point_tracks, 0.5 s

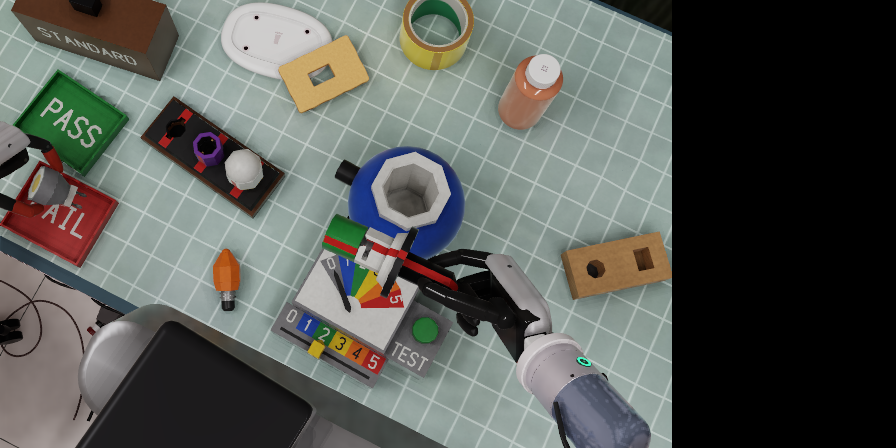R 92 51 825, -90 -42 8, 29 -46 84, 25, tips -13 72 145, -28 112 142, -27 76 81, -46 83 80, -63 89 75. L -370 -48 1042, 73 42 53, 37 -91 21, 45, tips 13 61 145, 28 122 143, 26 80 79, 43 81 74, 61 89 69. Camera 1109, 0 -22 -98
0: (536.8, 325.5, 0.816)
1: (422.4, 285.9, 0.806)
2: (431.2, 262.8, 0.844)
3: (-0.013, 0.072, 0.145)
4: (-0.028, 0.112, 0.142)
5: (-0.027, 0.076, 0.081)
6: (-0.046, 0.083, 0.080)
7: (-0.063, 0.089, 0.075)
10: (-47.1, 141.6, 0.978)
11: (56.7, 163.6, 1.049)
12: (34.3, 209.3, 1.036)
13: (0.013, 0.061, 0.145)
14: (0.028, 0.122, 0.143)
15: (0.026, 0.080, 0.079)
16: (0.043, 0.081, 0.074)
17: (0.061, 0.089, 0.069)

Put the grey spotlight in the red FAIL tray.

0: (536.8, 325.5, 0.816)
1: (424.9, 279.3, 0.817)
2: (428.8, 269.1, 0.834)
10: (-39.0, 147.1, 0.998)
11: (55.0, 183.5, 1.064)
12: (48.2, 197.4, 1.060)
13: (0.014, 0.061, 0.145)
